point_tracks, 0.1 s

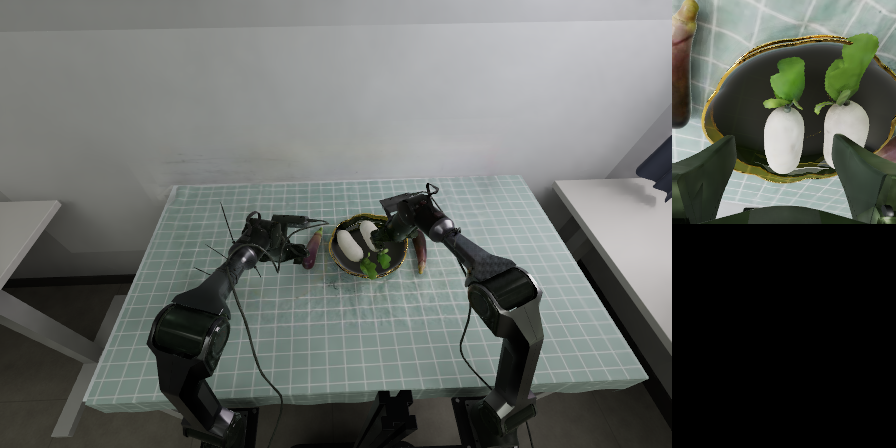R 152 47 904, -12 37 92, -93 29 -24, 76. L -138 95 873, 9 35 93, -99 -6 11, 69. Camera 855, 0 -64 -77
0: (401.5, 224.8, 0.793)
1: (402.9, 235.2, 0.915)
2: (373.6, 245.1, 0.892)
10: (275.4, 245.7, 0.761)
11: (271.5, 256.8, 0.878)
12: (302.4, 259.0, 0.868)

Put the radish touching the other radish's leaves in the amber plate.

0: (409.7, 224.5, 0.783)
1: (410.1, 234.8, 0.906)
2: (379.6, 244.5, 0.882)
10: (275.5, 245.6, 0.761)
11: (271.4, 256.8, 0.878)
12: (302.5, 258.9, 0.868)
